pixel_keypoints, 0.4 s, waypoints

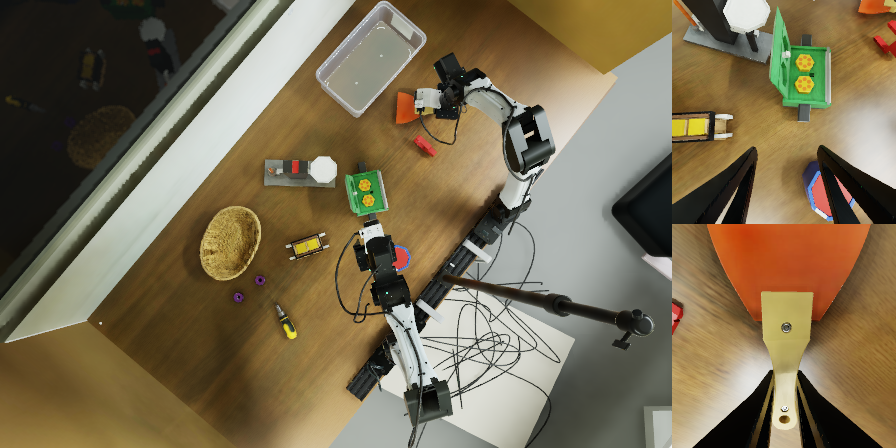R 315 -354 1417, -11 2 99, 5 -100 3, 21. L 92 43 1276, -16 -50 85, 96 -28 2, 57. Camera 1424, 0 -6 -100

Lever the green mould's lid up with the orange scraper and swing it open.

R616317506602341505603331505 L544560500547516500519530500
